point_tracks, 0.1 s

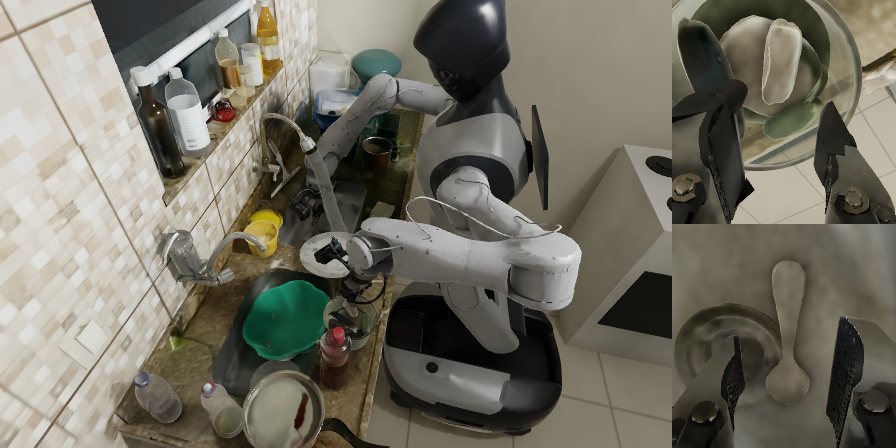R -104 -10 1488, -21 86 47, -81 -42 40, 41. L 45 183 1007, -14 58 80, 74 -47 47, 29. Camera 1129, 1 -71 -71
0: (314.6, 193.2, 1.432)
1: (315.2, 224.6, 1.476)
2: (302.6, 218.0, 1.500)
10: (362.5, 272.3, 0.911)
11: (360.4, 289.5, 1.019)
12: (346.6, 300.1, 0.996)

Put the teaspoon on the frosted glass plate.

0: (314.6, 193.2, 1.431)
1: (315.3, 224.7, 1.475)
2: (302.6, 217.9, 1.500)
10: (364.7, 272.0, 0.903)
11: (360.8, 287.6, 1.013)
12: (346.7, 298.4, 0.989)
